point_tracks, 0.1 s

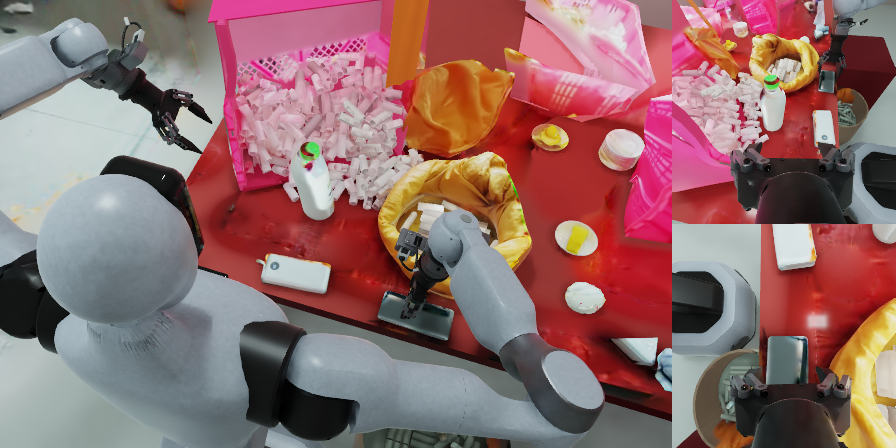R 159 173 1359, -20 50 84, 31 -79 54, 84. L -279 -186 1293, 66 48 57, -12 82 -56, 86. Camera 1275, 1 -56 -83
0: (424.4, 279.0, 1.258)
1: (401.2, 321.7, 1.331)
2: (412.6, 282.1, 1.387)
10: (158.3, 103.0, 1.225)
11: (198.9, 155.7, 1.264)
12: (211.0, 118.6, 1.323)

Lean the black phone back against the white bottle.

0: (428.6, 282.2, 1.261)
1: (405.6, 324.8, 1.335)
2: (416.8, 285.1, 1.390)
10: (158.2, 102.9, 1.225)
11: (198.8, 155.7, 1.263)
12: (211.0, 118.4, 1.323)
